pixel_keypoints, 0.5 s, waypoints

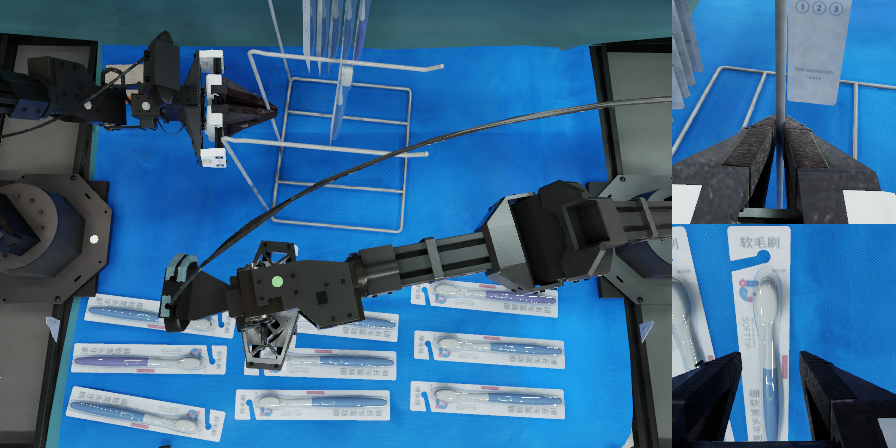R -75 117 681, 1 23 97, 8 -97 23, 32. L -92 -157 688, 98 -3 20, 7 97 -21, 2. Camera 768, 1 -24 -97

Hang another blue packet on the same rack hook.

R437622550445663541450602542 L344329500434340501434322499
